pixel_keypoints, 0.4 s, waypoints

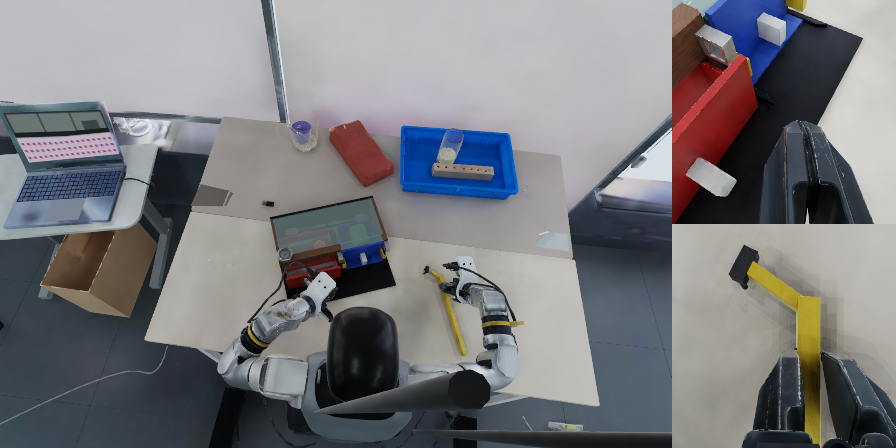R 305 175 1127, -34 -2 94, 94 1 34, 12. L -1 171 1053, 59 -23 78, 69 64 -34, 0. Camera 1093, 1 -48 -88

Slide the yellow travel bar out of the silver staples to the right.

R637606506607594508612593504 L470623500502602500497594500
